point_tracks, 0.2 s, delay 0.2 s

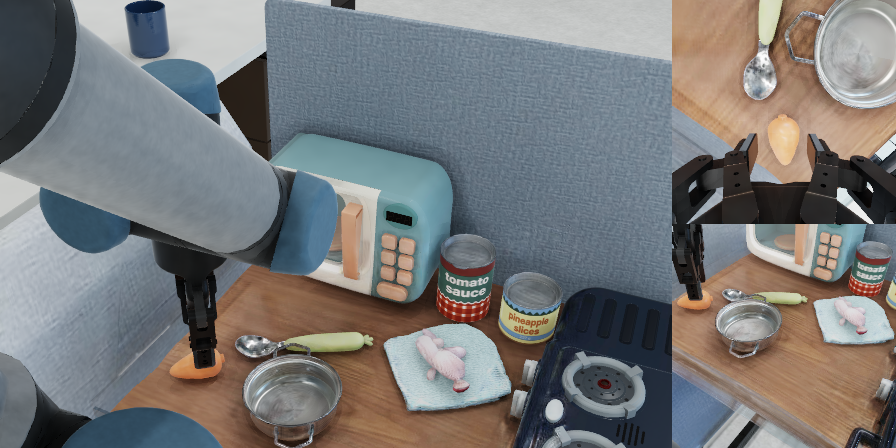R -143 120 886, -1 83 56, 23 54 -81, 45. Camera 647, 0 -83 -56
0: (191.4, 244.6, 0.820)
1: (198.5, 317.8, 0.913)
2: (204.5, 357.9, 0.860)

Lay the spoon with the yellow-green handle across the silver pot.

0: (262.0, 201.3, 0.816)
1: (265.5, 278.7, 0.910)
2: (269.7, 317.3, 0.856)
